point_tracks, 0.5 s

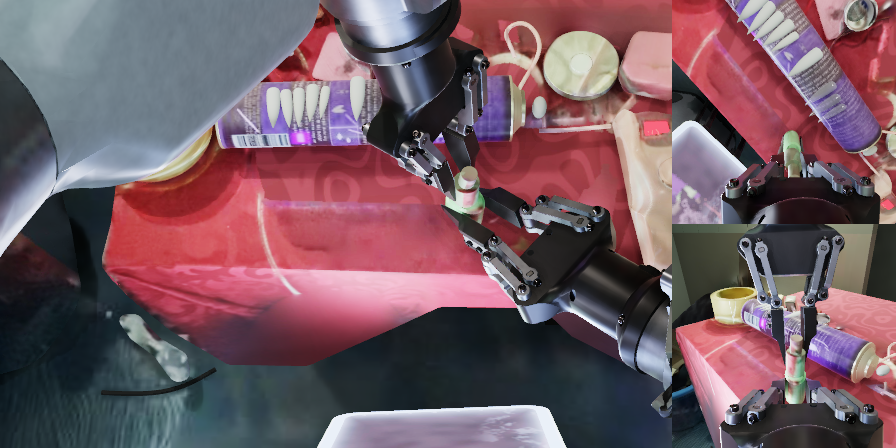R 95 -16 740, -61 -43 66, 70 -69 20, 22. L 89 -31 709, 30 50 81, 62 -75 23, 19. Camera 704, -10 -37 -93
0: (584.8, 276.7, 0.660)
1: (443.0, 221.6, 0.736)
2: (479.8, 184.4, 0.744)
10: (419.5, 80.1, 0.611)
11: (473.3, 162.4, 0.713)
12: (441.5, 201.9, 0.704)

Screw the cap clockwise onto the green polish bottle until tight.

0: (587.5, 275.5, 0.661)
1: (455.8, 210.7, 0.739)
2: (473.5, 192.9, 0.743)
10: (428.2, 74.1, 0.610)
11: (471.8, 173.8, 0.707)
12: (452.1, 191.6, 0.704)
